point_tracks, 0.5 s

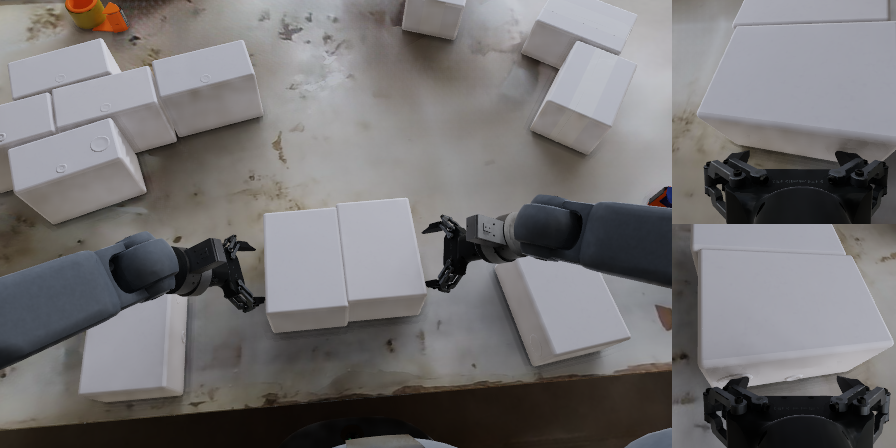R 171 70 981, -52 20 83, 10 -95 29, 102. L -148 100 970, 47 11 87, 31 91 -28, 102. Camera 996, 0 -42 -91
0: (464.1, 249.0, 0.882)
1: (418.8, 288.1, 0.963)
2: (421.6, 229.8, 0.999)
10: (221.9, 272.4, 0.865)
11: (270.7, 302.7, 0.953)
12: (254.5, 245.8, 0.987)

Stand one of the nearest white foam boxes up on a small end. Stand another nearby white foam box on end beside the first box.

0: (460.6, 230.8, 0.867)
1: (413.8, 272.0, 0.947)
2: (416.5, 213.3, 0.983)
10: (225.1, 252.1, 0.850)
11: (275.5, 284.3, 0.936)
12: (259.8, 226.7, 0.970)
